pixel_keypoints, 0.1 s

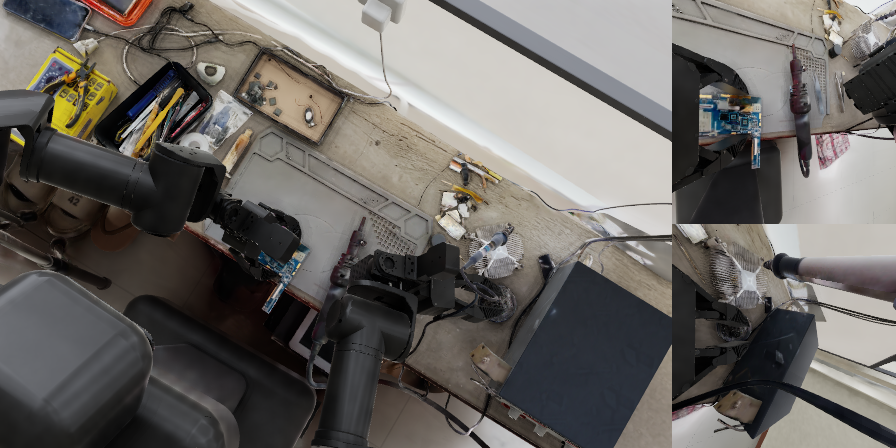R 268 135 1301, 89 24 38, -6 90 -42, 25. L -94 56 1360, 40 38 83, -54 83 -12, 71. Camera 1363, 0 -14 -99

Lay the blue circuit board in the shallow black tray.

R587589493646588495647630493 L414509500434574500459518500
